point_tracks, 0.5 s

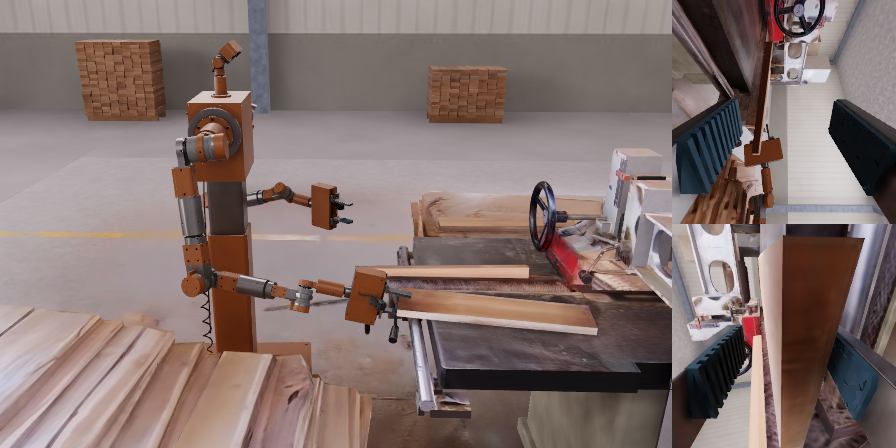R 197 230 1773, 98 20 2, -20 92 35, 50. L 44 -40 2192, 76 22 -61, 0 -94 -34, 57. Base. Camera 841, 0 -94 -34
0: (363.6, 295.3, 1.770)
1: (407.2, 293.0, 1.761)
2: (401.4, 314.2, 1.785)
10: (323.2, 205.9, 2.265)
11: (348.4, 202.6, 2.179)
12: (348.1, 222.9, 2.205)
base: (0.000, 0.000, 0.000)

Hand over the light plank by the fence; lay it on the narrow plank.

0: (366.3, 302.4, 1.771)
1: (409.1, 294.0, 1.758)
2: (406.8, 316.0, 1.781)
10: (323.2, 205.9, 2.265)
11: (348.4, 202.7, 2.179)
12: (348.2, 222.8, 2.205)
